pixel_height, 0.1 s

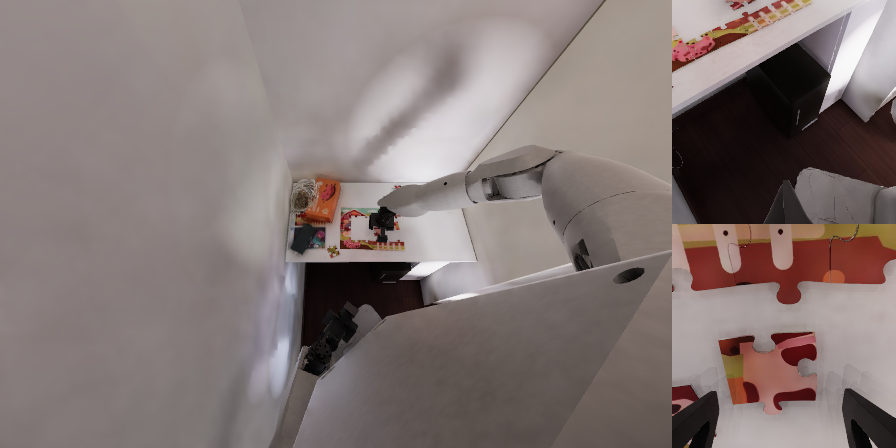R 208 951 436, 2 100 0, -99 2 11, 65. L 47 801 59, 47 63 62, 79 1 -61, 0. Base. Head -38 65. Camera 983, 0 90 43, 100 0 0

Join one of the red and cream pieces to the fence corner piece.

R379229025500494500501 L350309182500500500500 B500500500 E500499
